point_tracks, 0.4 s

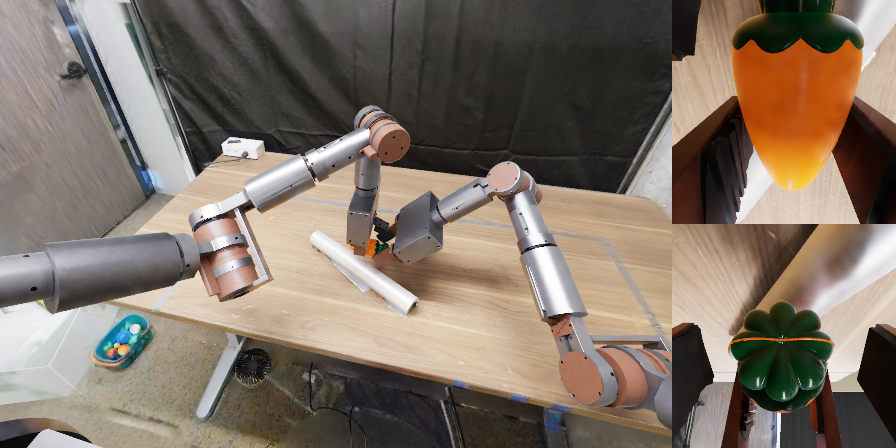R 103 53 716, -65 46 60, -25 62 -74, 64. L 58 45 726, -1 76 65, -24 63 -74, 35. Base. Head 14 40. Camera 592, 0 -76 -65
0: (426.1, 222.8, 0.644)
1: (384.6, 235.5, 0.747)
2: (379.4, 260.8, 0.685)
10: (364.9, 201.2, 0.649)
11: (359.3, 252.4, 0.706)
12: (363.7, 236.0, 0.747)
base: (0.000, 0.000, 0.000)
head: (0.248, 0.697)

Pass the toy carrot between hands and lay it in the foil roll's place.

0: (425.3, 223.1, 0.646)
1: (384.1, 235.8, 0.750)
2: (378.8, 260.8, 0.688)
10: (364.8, 201.3, 0.649)
11: (359.4, 251.7, 0.707)
12: (363.4, 236.7, 0.745)
